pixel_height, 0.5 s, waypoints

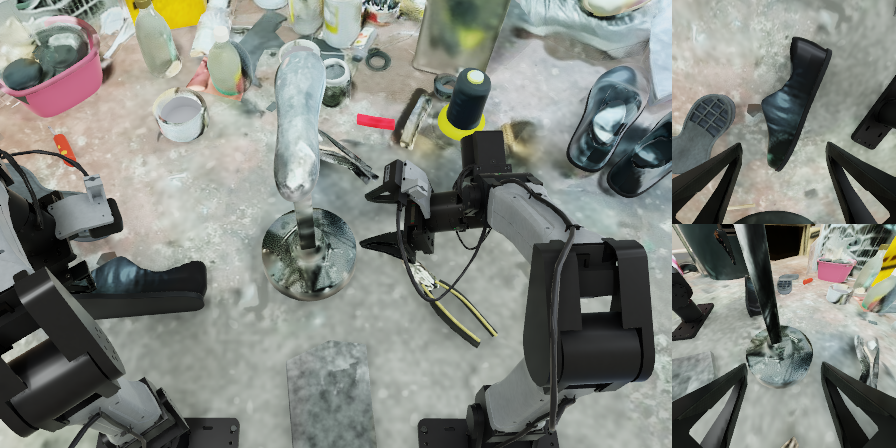R 62 746 416, -91 40 10, 11 2 99, 79. L -351 726 340, 18 98 9, 47 -1 -88, 89. Camera 881, 1 88 48, 100 -1 0

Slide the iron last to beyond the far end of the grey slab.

done
